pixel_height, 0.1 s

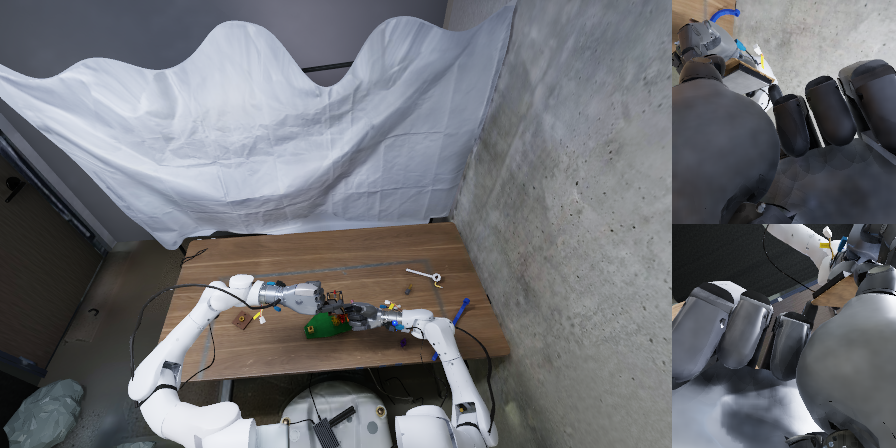R -11 953 462, -68 -54 -49, 70 -67 -25, 43, tips -73 -140 221, -73 -195 222, -31 -144 124, -10 -148 121, 4 -149 111. L -45 913 484, 67 56 49, 72 -63 -28, 49, tips -57 132 228, -55 193 229, -23 143 133, -4 147 129, 11 154 118. Camera 1311, -2 75 67, 100 3 0

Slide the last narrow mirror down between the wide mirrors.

R341312357500500500457t500500500m500500500r500500500l500500500 L332300396500500500496t500500500i500500500m500500500l500500500
